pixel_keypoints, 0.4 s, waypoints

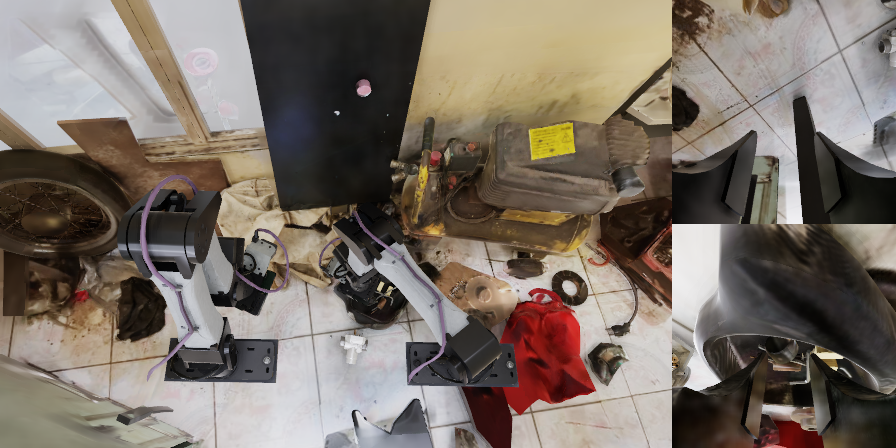R 98 214 1288, -1 35 94, 47 -82 32, 40. L -206 172 994, 13 9 99, 90 40 -15, 56. Camera 1324, 1 -36 -93

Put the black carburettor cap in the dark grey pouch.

R537583434528612439539581442 L394615500428620500399597501
